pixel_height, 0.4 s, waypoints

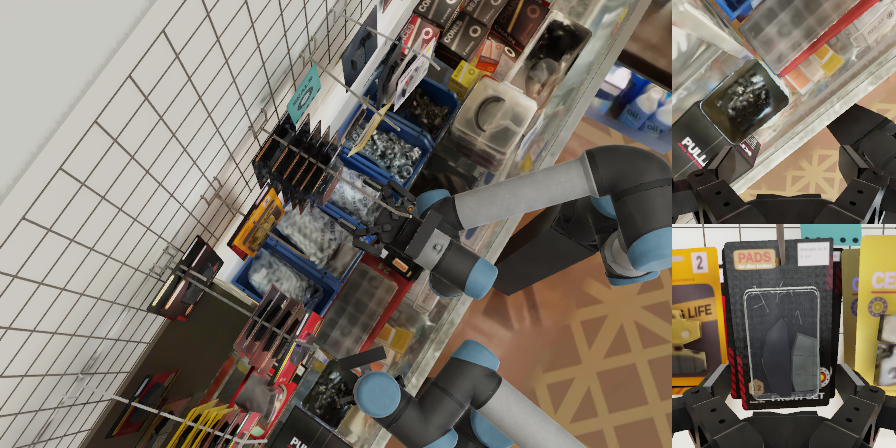R 34 1238 335, -85 -6 53, 53 0 85, 85. L 68 1453 -24, 0 100 0, 96 0 29, 85. Camera 1774, 0 97 23, 100 0 0

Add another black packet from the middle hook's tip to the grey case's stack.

R347196539502499499501
